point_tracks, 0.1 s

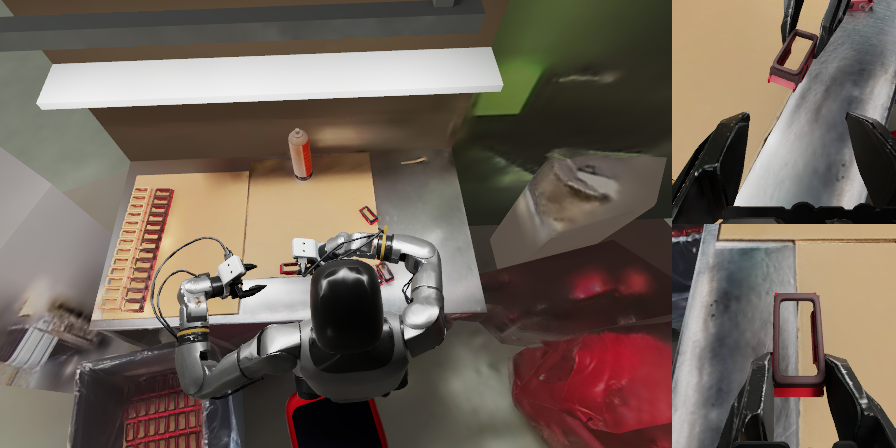R -100 116 1051, -70 38 60, -6 -87 48, 27. L -199 134 997, 74 -12 66, 48 77 -41, 54. Camera 1068, -1 -46 -89
0: (329.6, 252.0, 0.979)
1: (298.8, 275.5, 1.039)
2: (298.5, 259.2, 1.062)
10: (212.7, 287.5, 0.917)
11: (263.6, 289.3, 0.982)
12: (251.8, 265.0, 1.012)

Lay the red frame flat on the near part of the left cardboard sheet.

0: (327.9, 249.0, 0.974)
1: (296.6, 268.7, 1.040)
2: (296.2, 261.7, 1.049)
10: (213.4, 284.6, 0.918)
11: (264.1, 287.4, 0.982)
12: (252.9, 262.9, 1.012)
